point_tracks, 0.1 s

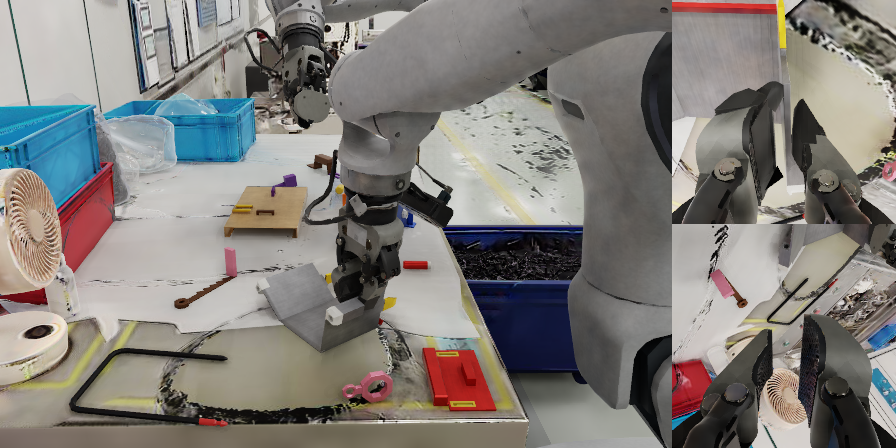R -45 -160 904, 8 95 -29, 59 -28 -76, 14. L 33 89 692, -6 88 47, 62 40 -68, 4. Camera 400, 0 -93 -38
0: (301.9, 53.3, 0.939)
1: (301.2, 125.3, 0.917)
2: (313.4, 116.0, 0.891)
10: (372.7, 208.7, 0.636)
11: (370.6, 304.4, 0.684)
12: (357.5, 294.6, 0.700)

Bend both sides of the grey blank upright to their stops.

0: (302.0, 53.4, 0.939)
1: (301.2, 125.5, 0.918)
2: (313.6, 116.1, 0.891)
10: (367.6, 207.6, 0.641)
11: (367.4, 304.6, 0.684)
12: (356.5, 297.2, 0.698)
